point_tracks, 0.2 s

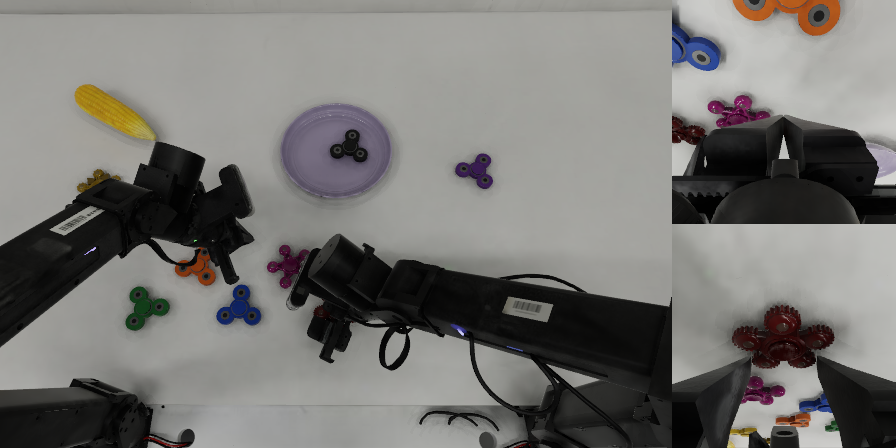R -12 123 694, -39 21 89, -39 84 -37, 55. L -140 23 706, 46 18 87, -40 -83 39, 0. Camera 700, -1 -41 -91
0: (362.7, 298.9, 0.587)
1: (337.3, 282.4, 0.708)
2: (318.2, 326.4, 0.680)
10: (190.1, 225.2, 0.602)
11: (244.9, 233.5, 0.710)
12: (249.1, 244.2, 0.703)

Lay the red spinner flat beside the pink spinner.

0: (362.7, 298.9, 0.587)
1: (335.3, 286.9, 0.705)
2: (320.3, 321.5, 0.683)
10: (190.1, 225.2, 0.602)
11: (244.8, 233.6, 0.711)
12: (249.0, 244.3, 0.703)
